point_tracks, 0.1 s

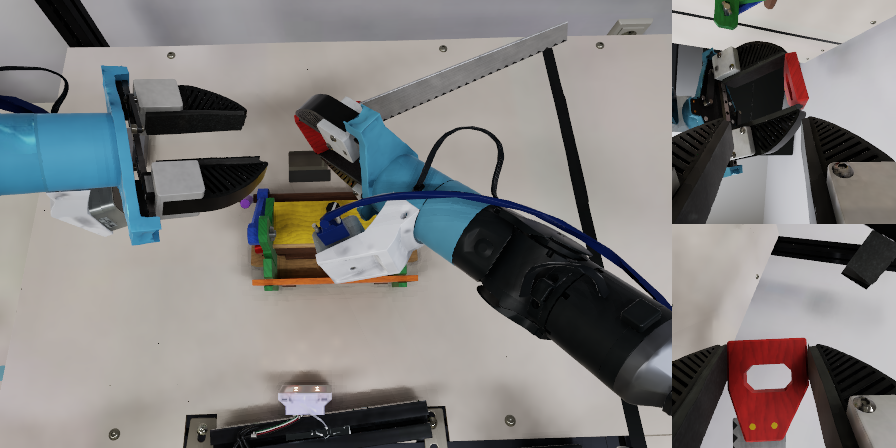R -13 -90 474, -64 -51 58, -33 -49 -80, 54. L -83 -72 418, 88 -12 47, -33 -85 40, 47. Camera 619, 0 -34 -94
0: (409.0, 191.4, 0.405)
1: (335.2, 157.5, 0.504)
2: (308.9, 110.0, 0.444)
10: (92.2, 149.4, 0.363)
11: (233.7, 114.3, 0.432)
12: (252.6, 173.1, 0.405)

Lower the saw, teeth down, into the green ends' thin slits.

0: (405.9, 196.7, 0.385)
1: (320.2, 150.6, 0.470)
2: (297.5, 116.5, 0.421)
10: (92.2, 149.4, 0.363)
11: (233.6, 114.1, 0.432)
12: (252.7, 173.4, 0.405)
